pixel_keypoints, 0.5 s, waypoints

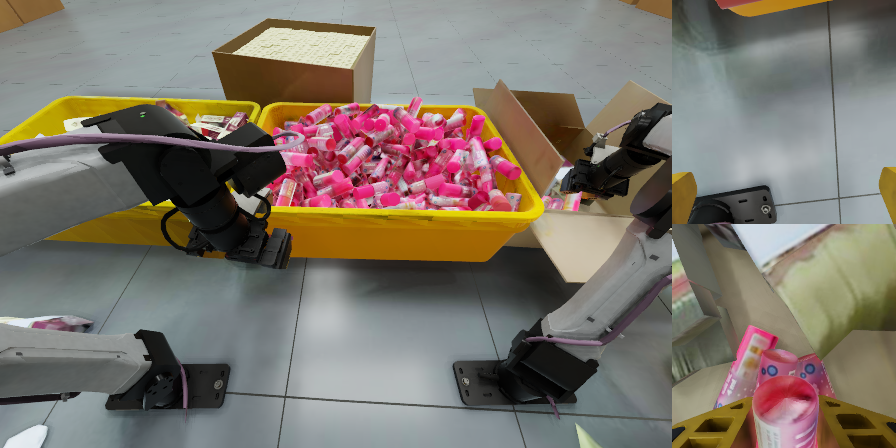R 603 -81 674, 16 28 95, 92 31 -25, 28. L -148 55 452, 3 50 86, 99 13 -11, 94. Camera 566, 0 -64 -77

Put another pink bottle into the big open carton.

R774425514727452511744459515 L385493500447555499381541501
